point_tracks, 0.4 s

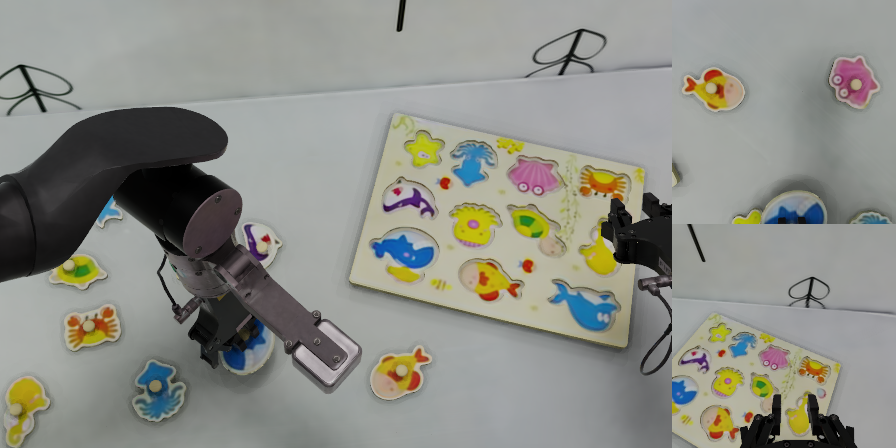R 278 -12 771, -14 -47 87, 98 -17 7, 25. L -93 109 830, 10 52 85, -64 68 -34, 11. Camera 847, 0 -44 -90
0: (705.0, 278.6, 0.666)
1: (613.7, 214.5, 0.769)
2: (660.1, 206.6, 0.772)
10: (216.2, 277.4, 0.728)
11: (232.1, 344.9, 0.824)
12: (253.5, 322.1, 0.835)

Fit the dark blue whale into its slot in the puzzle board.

0: (704.8, 278.5, 0.666)
1: (614.1, 214.4, 0.769)
2: (659.5, 206.7, 0.772)
10: (258.5, 257.7, 0.737)
11: (276.9, 321.2, 0.837)
12: (287.2, 304.8, 0.844)
